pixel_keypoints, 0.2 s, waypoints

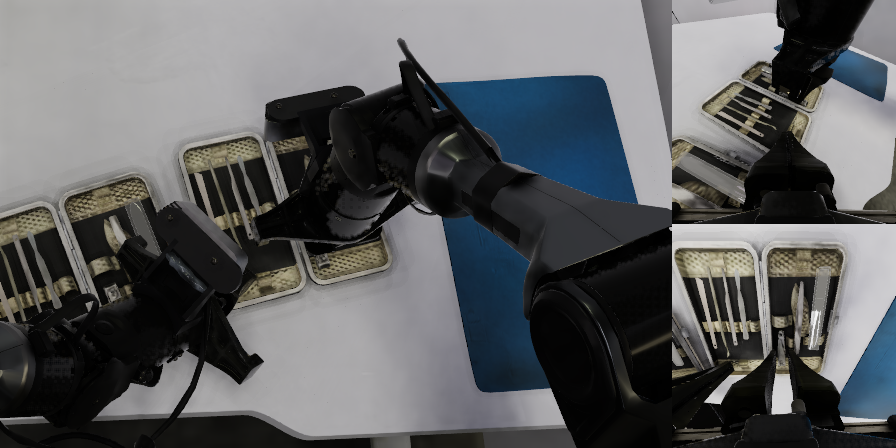R -12 10 893, -22 33 92, 92 -23 30, 16. L -83 50 871, 46 -22 86, 70 69 -20, 0. Camera 851, 22 -33 -92

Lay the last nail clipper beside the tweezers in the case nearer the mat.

R527423473470511475514494478 L315655503406606505390581505
